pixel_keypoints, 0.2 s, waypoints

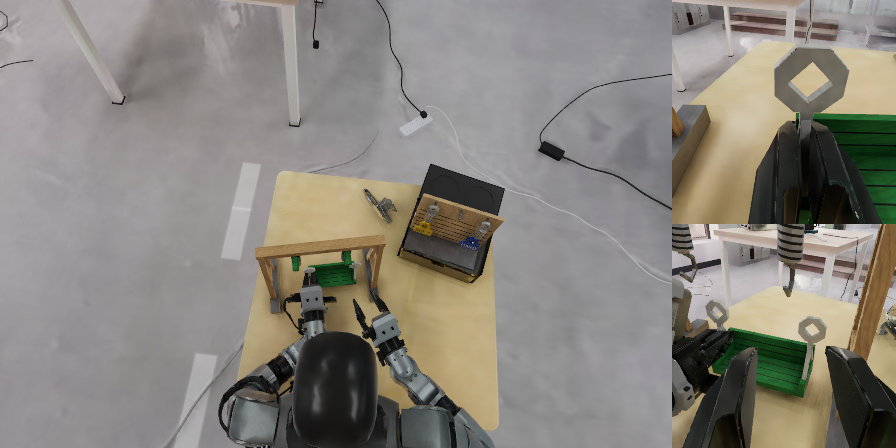R 65 172 971, -45 -79 42, 89 -40 20, 37. L -65 122 1069, -12 -85 51, 99 -10 6, 4. Camera 1073, 2 -42 -91

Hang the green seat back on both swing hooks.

R554684500518619501538605499 L478652489478581487471581488
